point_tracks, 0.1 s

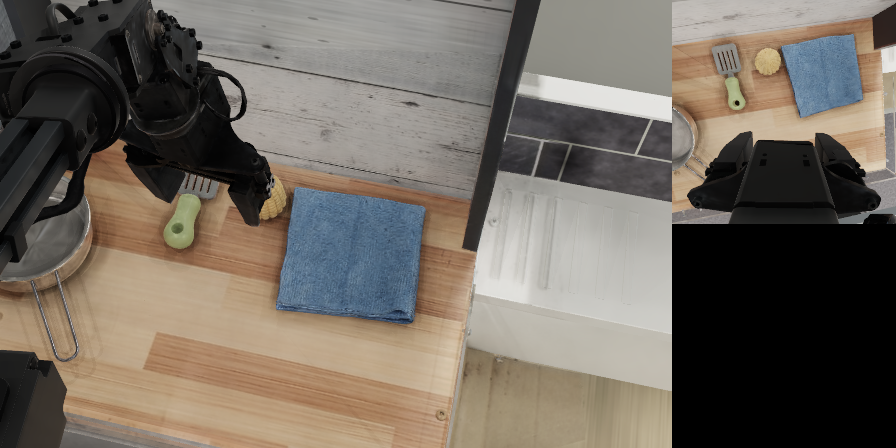R -81 -21 580, 15 46 87, 92 25 -29, 56. Camera 607, 0 -54 -84
0: (148.7, 78.4, 0.475)
1: (159.0, 177.0, 0.591)
2: (263.3, 205.8, 0.569)

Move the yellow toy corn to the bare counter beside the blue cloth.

0: (177.6, 71.3, 0.500)
1: (176.3, 163.5, 0.616)
2: (280.2, 186.5, 0.598)
